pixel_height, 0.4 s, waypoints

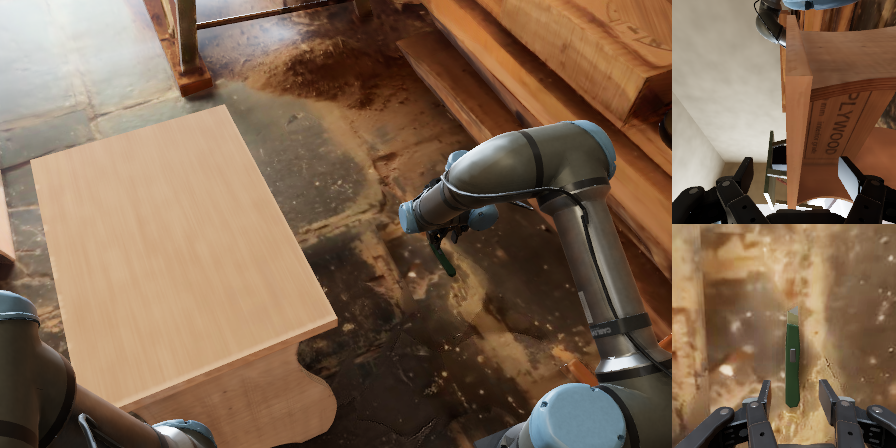R 307 1332 998, 1 100 0, 92 -1 40, 51. L -432 843 351, 55 -1 84, 1 100 1, 87. Camera 1417, 0 78 62, 100 0 0

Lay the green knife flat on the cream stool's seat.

R442256020500501501499 L041395574500500500501
